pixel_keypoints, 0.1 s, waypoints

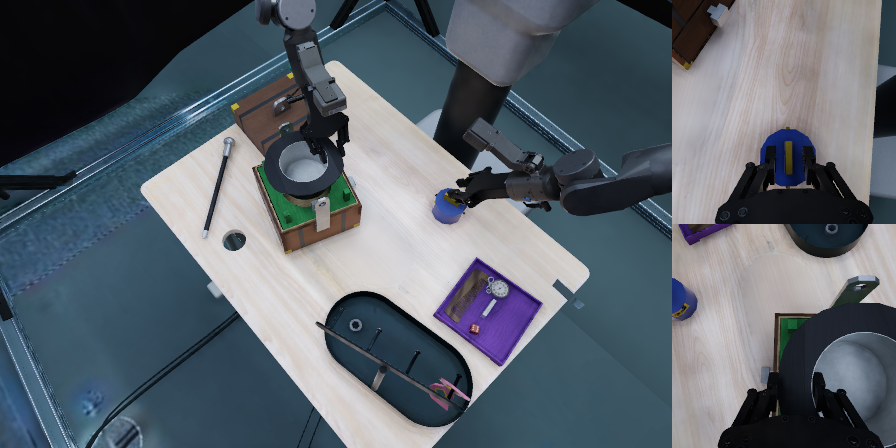R -8 -134 861, 24 83 51, -91 38 -18, 31. L 244 -71 911, -50 -2 87, 63 -69 35, 25. Camera 879, 0 -45 -90

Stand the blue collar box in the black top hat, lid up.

R479306505501394501492400507 L667445511626438510612462508
